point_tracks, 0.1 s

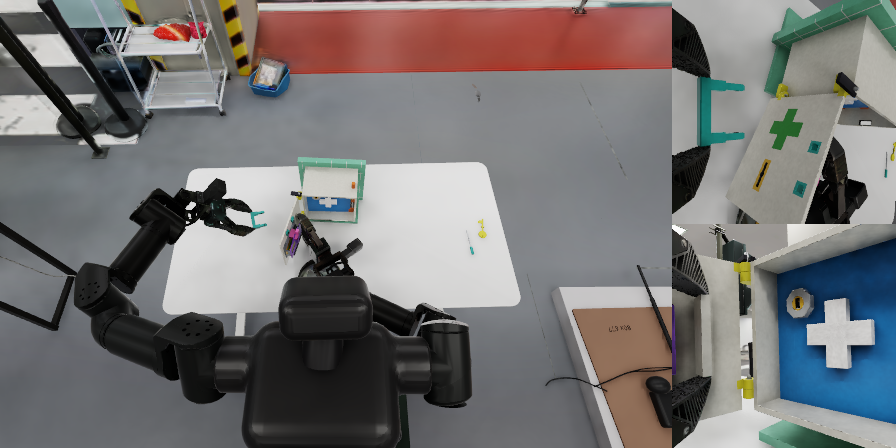R -126 -16 1312, -53 -74 41, 0 49 87, 70. L -273 -10 1277, 69 19 70, 25 84 -47, 63. Camera 1256, -1 -49 -87
0: (316.7, 246.3, 1.263)
1: (297.5, 212.3, 1.273)
2: (299.7, 225.7, 1.352)
10: (220.1, 213.4, 1.194)
11: (254.9, 231.6, 1.257)
12: (251.1, 210.4, 1.297)

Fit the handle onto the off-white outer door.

0: (316.7, 246.3, 1.263)
1: (298.0, 215.5, 1.291)
2: (299.2, 222.8, 1.334)
10: (225.4, 209.3, 1.188)
11: (258.4, 226.1, 1.255)
12: (258.4, 214.8, 1.275)
